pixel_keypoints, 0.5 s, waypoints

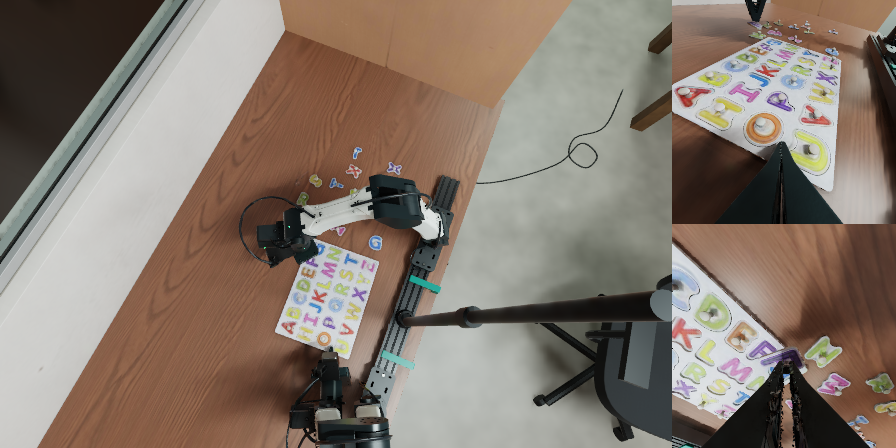R -100 77 1080, -6 31 95, -48 -84 25, 8. L -12 361 1036, 0 -71 71, 99 -10 -10, 0. Camera 1115, 0 -29 -96

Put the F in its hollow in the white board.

R470535508475553509470546506 L495757504500695513493696513
